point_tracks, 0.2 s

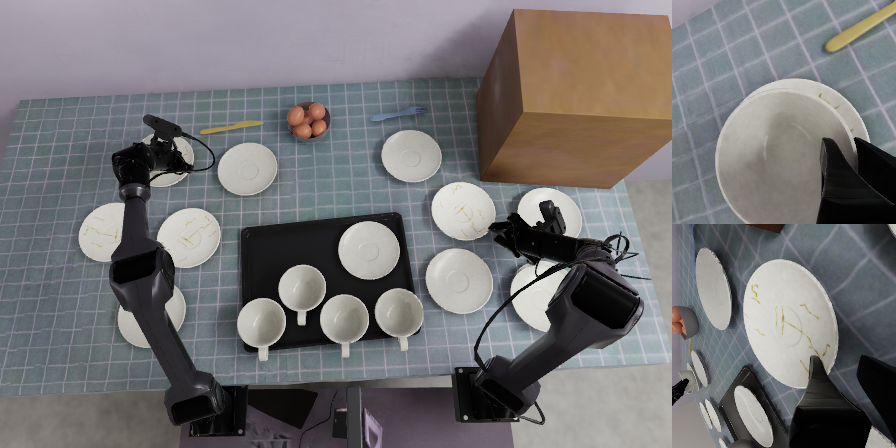R 380 20 1035, -50 -19 85, 52 71 47, 31. L -410 -171 1119, 1 -18 98, 93 38 6, 16. Camera 1033, -2 -37 -93
0: (543.9, 244.6, 0.934)
1: (494.3, 224.8, 1.023)
2: (501.9, 240.2, 1.047)
10: (154.4, 158.2, 1.001)
11: (181.0, 159.3, 1.120)
12: (167.5, 153.8, 1.118)

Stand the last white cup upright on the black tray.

0: (544.0, 244.5, 0.934)
1: (494.3, 224.6, 1.023)
2: (502.0, 240.3, 1.048)
10: (155.2, 158.4, 1.004)
11: (179.1, 158.5, 1.122)
12: (171.7, 155.6, 1.121)
